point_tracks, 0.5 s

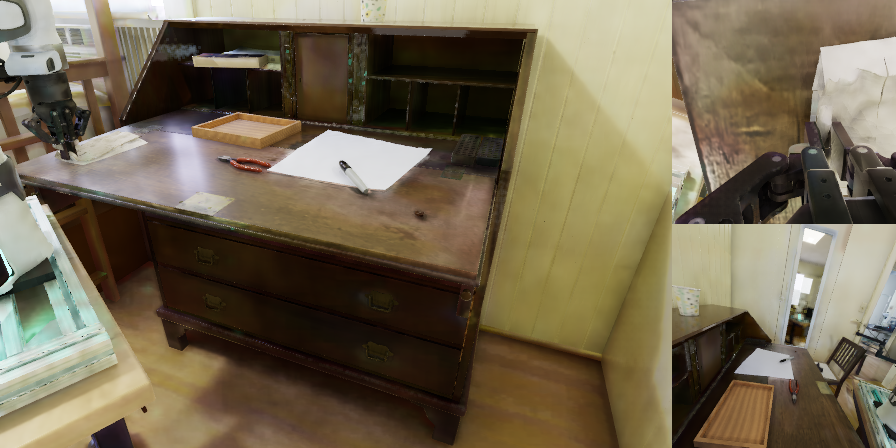R -582 -155 898, -1 89 46, 47 -40 78, 9. Camera 302, 1 -88 -47
0: (51.6, 96.0, 0.843)
1: (62.0, 154.6, 0.887)
2: (74.9, 151.1, 0.910)

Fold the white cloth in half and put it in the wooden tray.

0: (48.5, 83.3, 0.831)
1: (64.5, 142.1, 0.885)
2: (73.3, 139.2, 0.900)
